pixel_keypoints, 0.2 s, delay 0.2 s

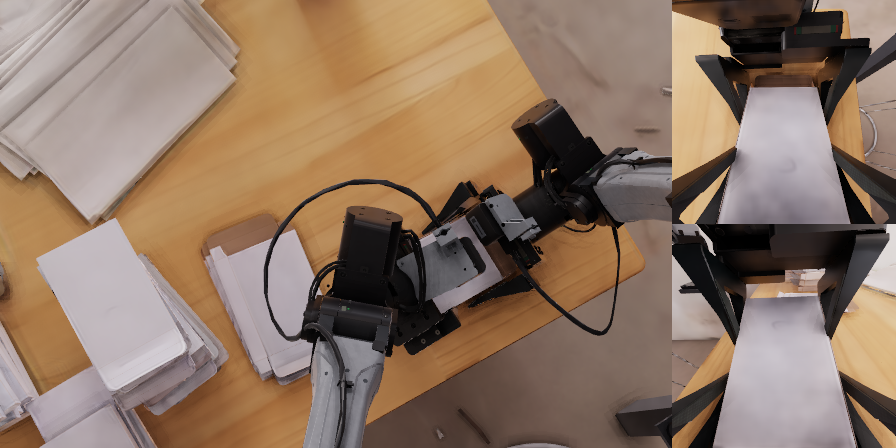R 140 47 1261, -81 55 21, -52 -83 19, 97. L 104 62 1232, 49 -13 86, 51 85 -16, 86. Camera 1264, 0 -20 -98

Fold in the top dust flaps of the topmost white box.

R713458489652608494597474491 L530620496610643492565527492
